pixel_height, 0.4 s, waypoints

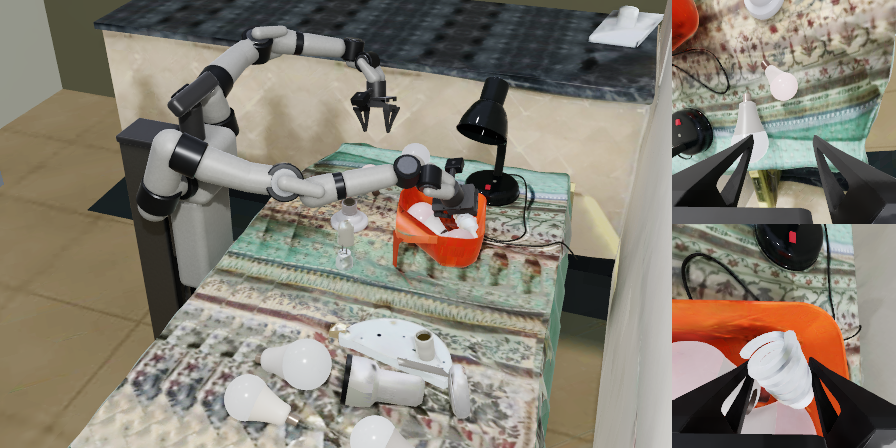R 319 1078 1623, 39 81 43, 91 -29 -30, 63. L 117 1030 1993, 2 93 -36, -83 21 51, 74. Camera 1169, 0 56 83, 100 0 0

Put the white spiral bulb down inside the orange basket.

R462214090500500500514 L377128139500500500501
